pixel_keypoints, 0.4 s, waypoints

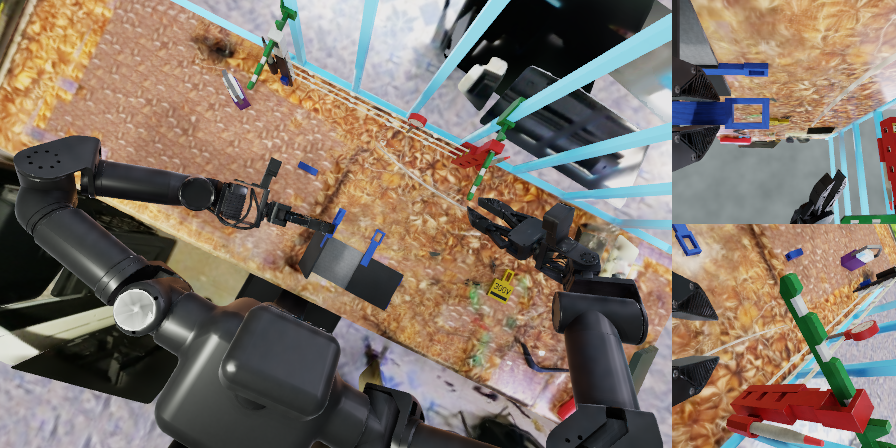R 342 -40 796, -51 -53 68, 81 -56 18, 33. L -20 10 869, 92 28 28, 25 15 -96, 22. Camera 996, 0 2 -100

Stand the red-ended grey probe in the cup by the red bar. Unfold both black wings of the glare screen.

R671522503622490510637476510 L449486500494507504491504496
